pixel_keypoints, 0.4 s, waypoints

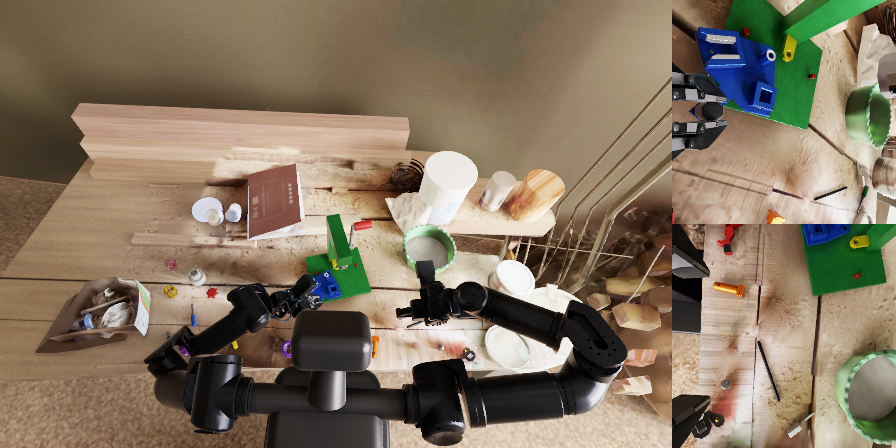R 250 280 1093, -3 40 91, 100 -3 4, 107. L -70 277 1270, 60 12 79, 49 72 -49, 20. Camera 1276, 2 -56 -83

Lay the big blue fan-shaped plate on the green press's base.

R591625500561638500601635500 L461620503486621504483612499
